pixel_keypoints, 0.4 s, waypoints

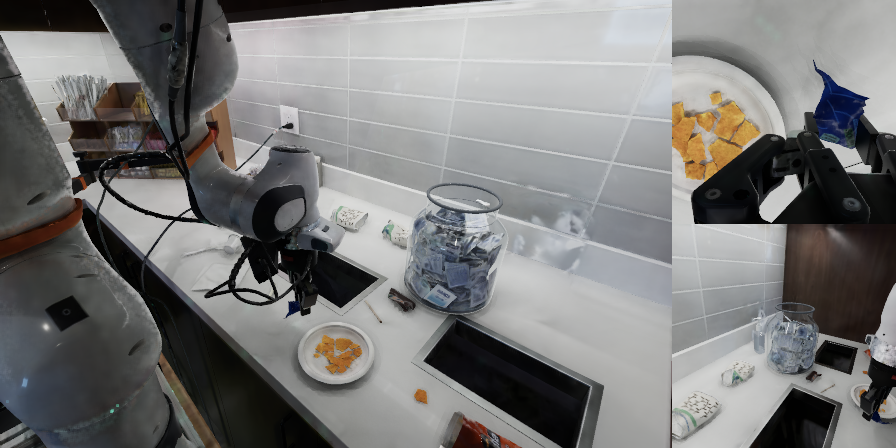R -72 175 716, 1 88 48, -40 -44 80, 32. Camera 550, -1 -88 -48

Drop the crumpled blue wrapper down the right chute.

R540571451543651460529631451
